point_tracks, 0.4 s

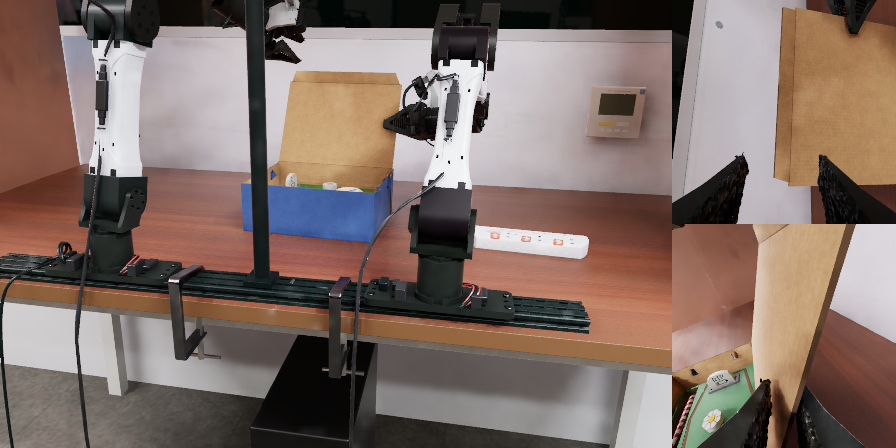R 117 -214 1247, -88 -2 47, 47 3 88, 13. L -83 -365 1210, 70 33 63, -15 93 -32, 45. Camera 367, 1 -95 -31
0: (444.6, 120.8, 1.191)
1: (387.3, 123.1, 1.232)
2: (393.3, 125.8, 1.261)
10: (250.8, 16.8, 1.135)
11: (293.7, 62.0, 1.200)
12: (299.1, 36.1, 1.221)

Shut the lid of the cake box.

0: (445.6, 112.5, 1.182)
1: (388.0, 114.7, 1.223)
2: (393.6, 116.8, 1.251)
10: (250.9, 16.8, 1.135)
11: (293.7, 62.2, 1.200)
12: (299.2, 36.0, 1.221)
